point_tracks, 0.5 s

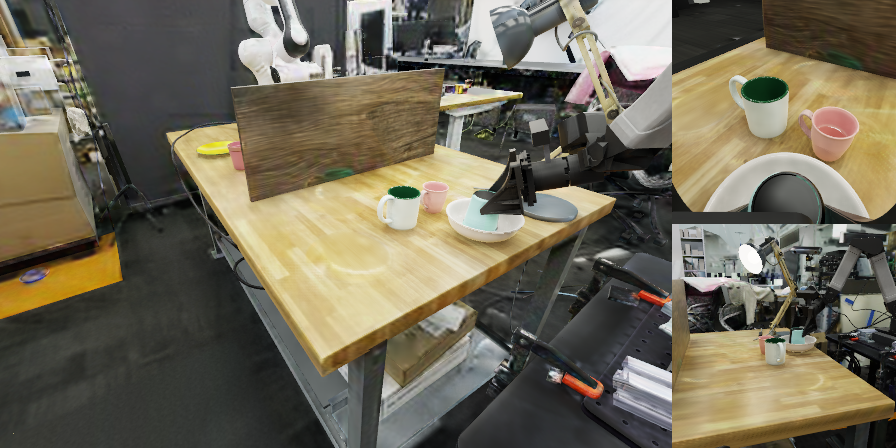R 323 -40 691, -84 13 52, 42 -46 78, 59. Camera 387, -2 -87 -50
0: (554.5, 195.3, 0.628)
1: (486.3, 213.1, 0.660)
2: (488.1, 197.7, 0.722)

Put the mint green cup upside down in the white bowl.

0: (555.3, 195.2, 0.628)
1: (486.9, 214.9, 0.654)
2: (489.0, 196.8, 0.728)
